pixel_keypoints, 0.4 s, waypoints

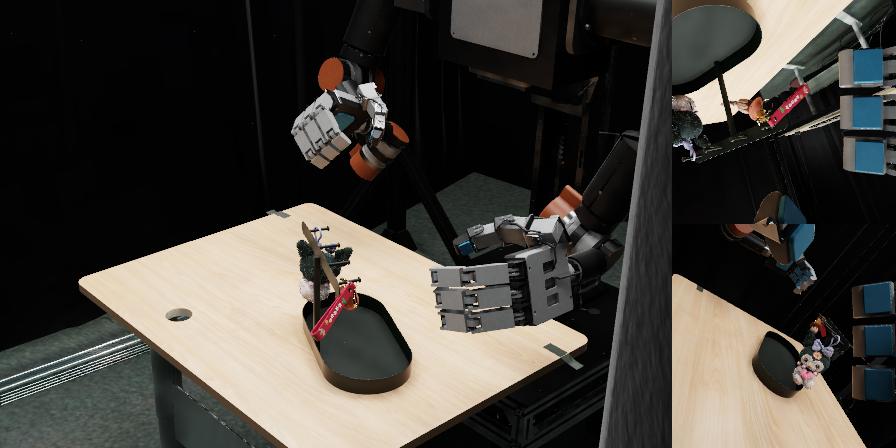R 47 -162 1952, 37 77 -53, 91 -18 37, 47, tips -101 -61 139, -107 -123 140, -80 -138 137, -52 -152 133. L 172 56 1457, -81 3 59, -44 63 -64, 42, tips -100 64 137, -103 121 138, -73 132 134, -44 143 128. Camera 917, 0 -91 -42

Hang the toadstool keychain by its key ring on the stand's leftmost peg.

done
